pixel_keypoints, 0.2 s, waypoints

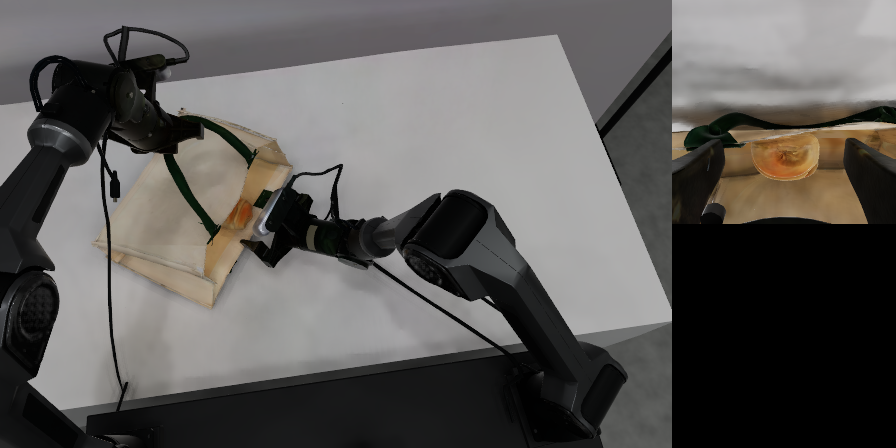R -138 -2 912, -77 -15 62, -45 81 -38, 86. L -258 -122 762, 0 11 99, -100 1 0, 13. Camera 880, 0 -40 -92

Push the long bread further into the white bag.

R475508492441455490409529489 L301344500326381500339381500
